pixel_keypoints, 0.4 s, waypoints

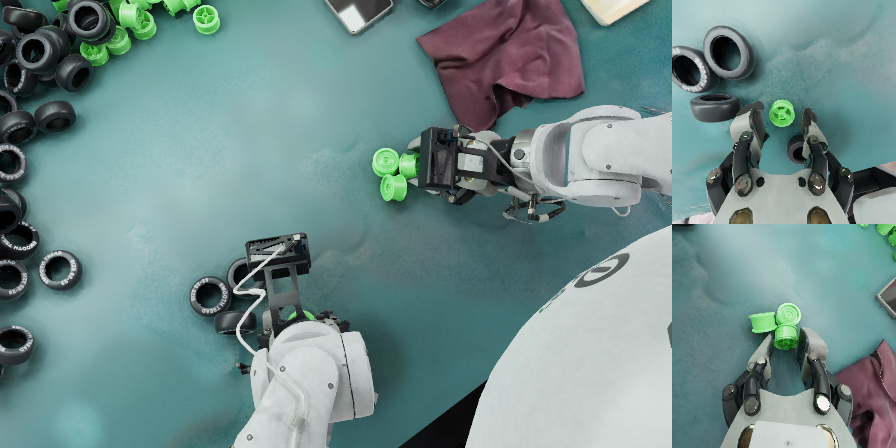R 104 -74 999, -79 -1 61, 7 -99 9, 33. L -40 123 938, -8 -9 99, 98 -17 7, 47. Camera 961, 0 -28 -96

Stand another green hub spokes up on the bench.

R668398453584439467586387468 L455699457472646464411656455
